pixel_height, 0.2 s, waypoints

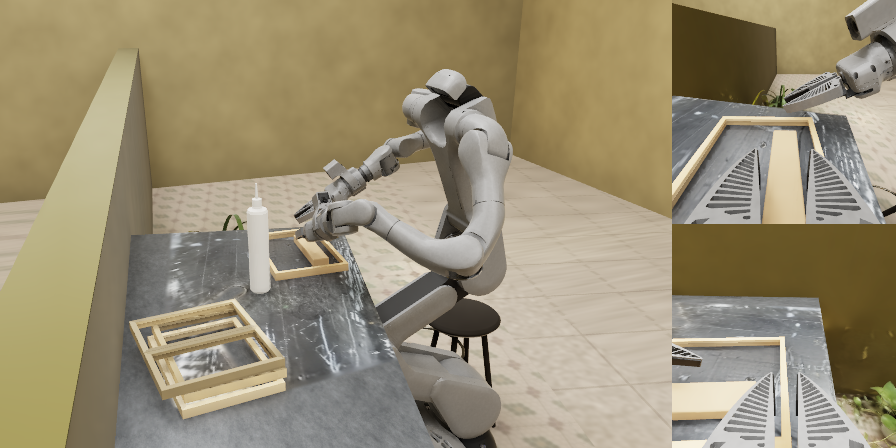R -116 715 2024, -83 50 -25, -29 0 96, 29. L -81 721 1881, -30 46 84, 94 0 33, 65. Camera 780, 0 34 94, 100 0 0

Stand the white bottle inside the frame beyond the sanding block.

R300217065500501499502 L309232065501500499502
